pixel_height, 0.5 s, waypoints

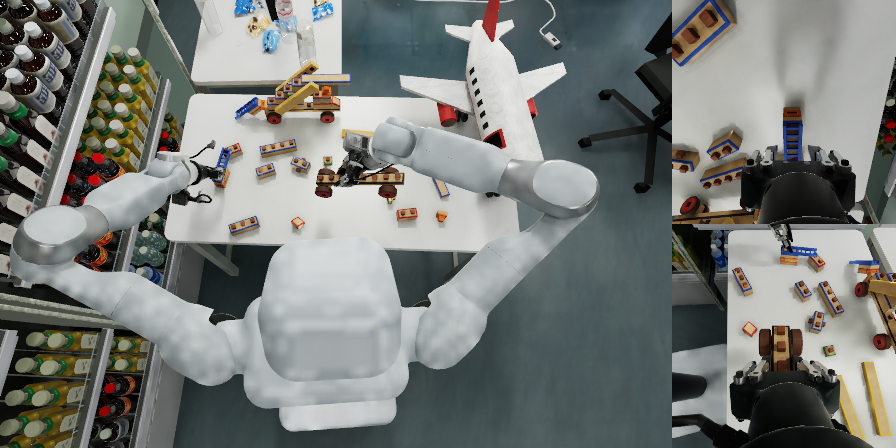R -5 1016 478, -44 89 8, 13 -2 99, 31. L -401 1144 577, 10 86 49, -98 0 20, 49. Camera 1216, -1 95 32, 100 1 0

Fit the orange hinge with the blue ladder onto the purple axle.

R337180200500500500469 L221170046500500500499
